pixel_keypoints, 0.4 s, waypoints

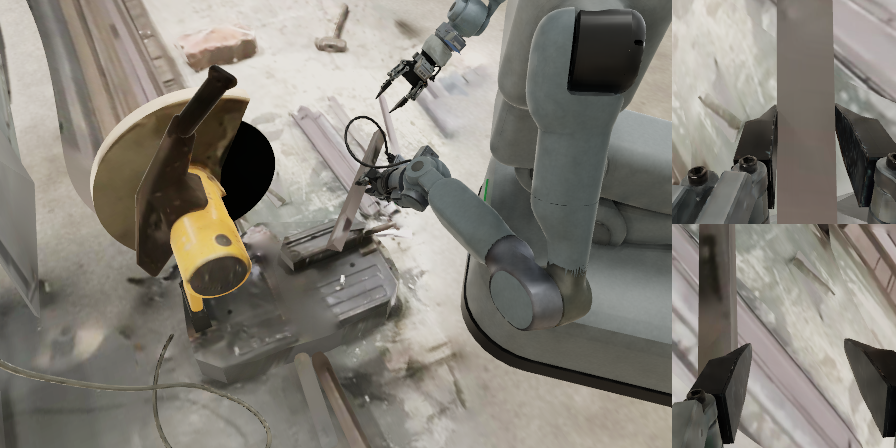R 130 -318 1422, -70 68 23, -71 -62 -32, 52. L 64 -93 1351, -41 -2 91, 71 61 34, 29. Camera 1096, 0 -65 -76

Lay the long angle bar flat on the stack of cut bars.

R576270476557342471534312490 L542427483526433483522422492
